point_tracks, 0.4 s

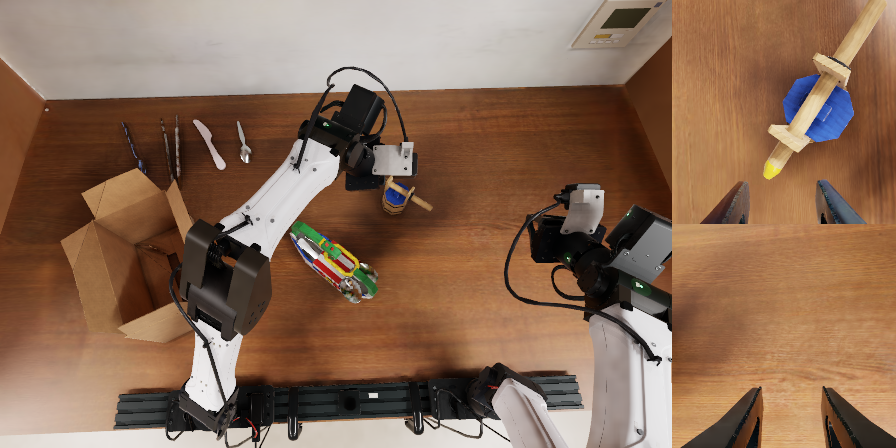R 369 -6 654, -6 -45 89, 100 -1 6, 30. L 90 -105 741, 47 9 88, -3 100 -9, 32. Camera 793, 0 -36 -93
0: (583.3, 255.6, 0.547)
1: (525.9, 220.9, 0.653)
2: (552.3, 220.8, 0.656)
10: (354.8, 158.1, 0.636)
11: (379.4, 185.5, 0.739)
12: (379.8, 160.5, 0.744)

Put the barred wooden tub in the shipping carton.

0: (605.0, 256.1, 0.529)
1: (554.4, 221.3, 0.639)
2: (582.9, 227.6, 0.636)
10: (354.4, 149.9, 0.642)
11: (375.0, 181.5, 0.747)
12: (381.6, 156.6, 0.748)
